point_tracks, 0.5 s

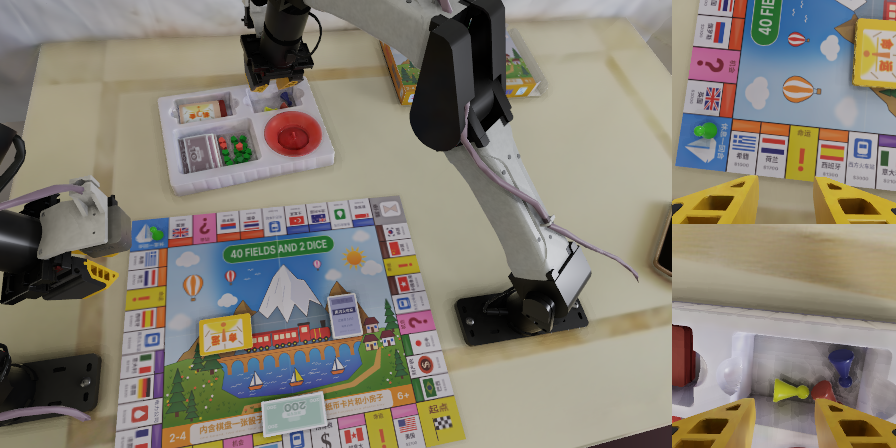R -117 -248 665, -31 25 92, 89 -25 37, 29. L -275 47 451, 39 29 87, 26 88 -41, 26. Camera 558, 10 -45 -89
0: (282.0, 35.1, 0.555)
1: (256.3, 85.2, 0.656)
2: (283.0, 81.9, 0.674)
10: (-13.7, 236.5, 0.346)
11: (106.8, 281.0, 0.441)
12: (106.4, 245.6, 0.460)

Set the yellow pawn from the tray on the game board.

0: (278.0, 50.7, 0.577)
1: (256.6, 100.1, 0.678)
2: (281.9, 96.2, 0.695)
10: (-13.7, 236.4, 0.346)
11: (106.8, 280.9, 0.442)
12: (106.4, 245.5, 0.460)
